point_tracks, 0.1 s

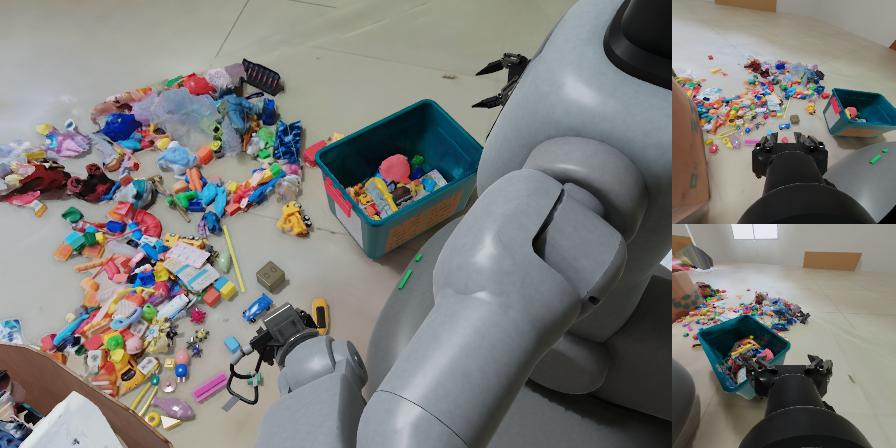R 303 -290 1377, -79 19 58, 20 -81 55, 97. L -102 159 1026, -30 -7 95, 82 -53 22, 37. Camera 1202, 0 -58 -82
0: (529.6, 72.0, 1.308)
1: (473.6, 109.3, 1.345)
2: (478.0, 71.7, 1.409)
10: (289.6, 340.7, 0.912)
11: (287.3, 312.4, 1.033)
12: (257.5, 332.5, 1.020)

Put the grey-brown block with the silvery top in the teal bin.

10: (275.3, 373.8, 0.888)
11: (272.8, 341.6, 1.008)
12: (241.8, 363.1, 0.994)
